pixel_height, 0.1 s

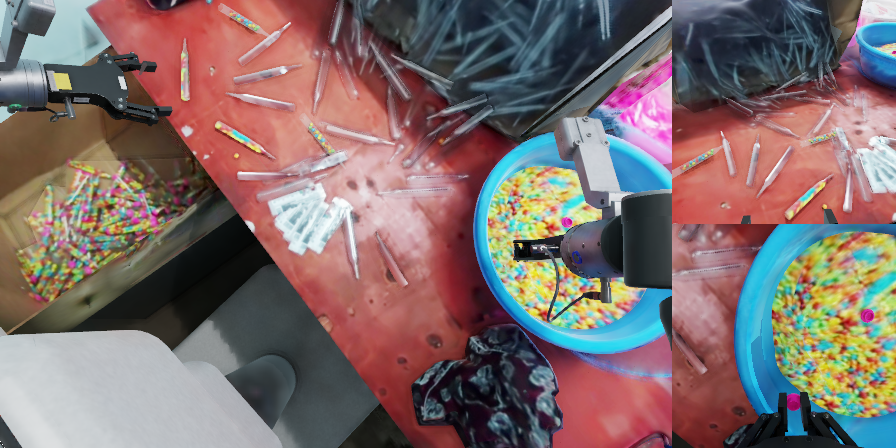R 269 608 88, 1 100 8, 100 0 -7, 11. L -258 605 330, 76 59 27, 35 -2 -94, 70. Camera 763, 1 98 21, 100 -1 0

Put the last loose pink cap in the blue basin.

R564246139502501501489
